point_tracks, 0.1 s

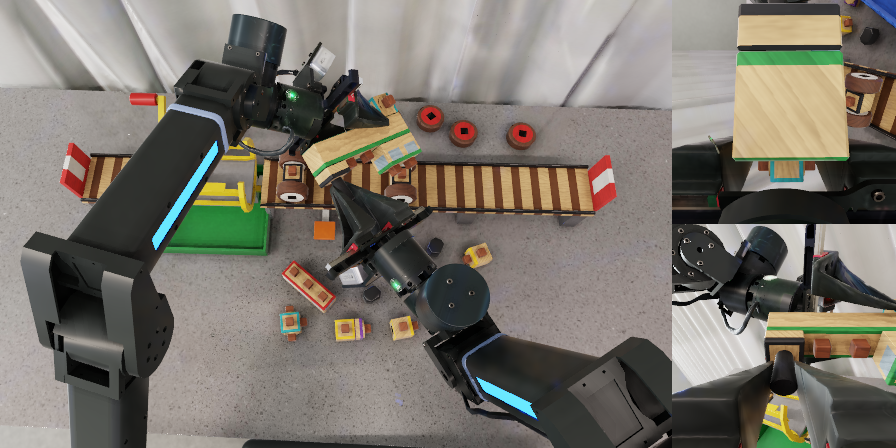R 8 -40 602, -62 -74 25, 70 -39 60, 16. L 48 -124 658, 87 10 48, -49 33 81, 46. Camera 845, -1 -33 -94
0: (407.3, 266.8, 0.572)
1: (332.2, 196.6, 0.591)
2: (352.8, 186.3, 0.612)
10: (289.3, 111.3, 0.600)
11: (358.7, 142.0, 0.684)
12: (385.8, 118.2, 0.631)

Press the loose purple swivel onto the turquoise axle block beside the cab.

0: (407.2, 266.8, 0.572)
1: (336.9, 194.2, 0.595)
2: (348.4, 188.5, 0.607)
10: (290.3, 111.8, 0.601)
11: (367.8, 135.5, 0.668)
12: (376.6, 127.8, 0.651)
